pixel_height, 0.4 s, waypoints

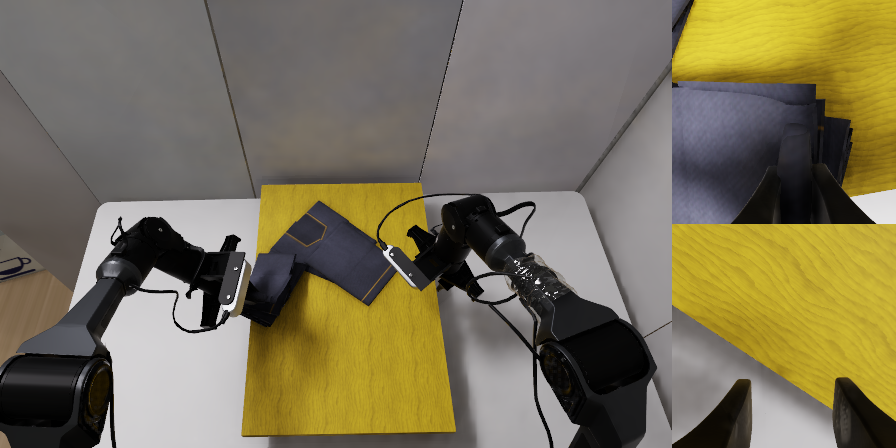R 183 800 378, -5 100 2, -63 -5 77, 33. L -150 777 334, 57 82 -4, -15 6 -99, 12. Camera 941, 0 85 53, 100 0 0

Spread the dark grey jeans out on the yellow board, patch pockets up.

R434279141500500500499 L254296164516530527488
